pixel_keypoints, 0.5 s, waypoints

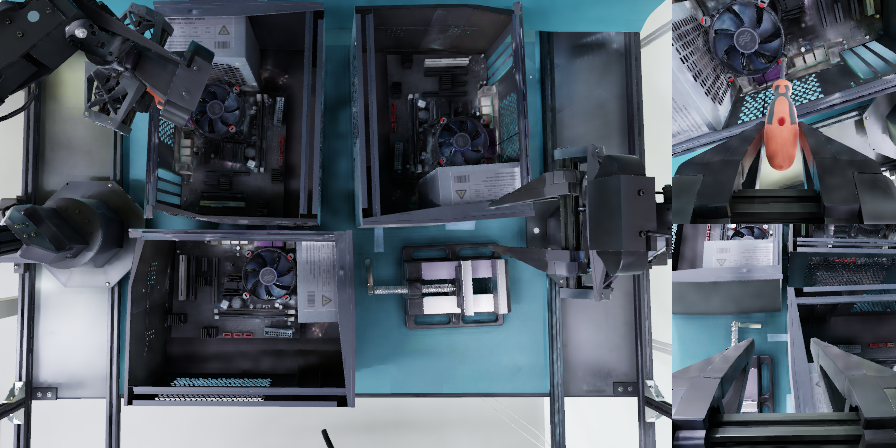R 192 2 476, -72 4 69, -1 -100 5, 42. L -258 -185 594, -2 5 100, -37 93 -6, 22. Camera 830, 2 -5 -100

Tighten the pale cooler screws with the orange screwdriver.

R793496499667546500666459500 L273244477313309483324296480
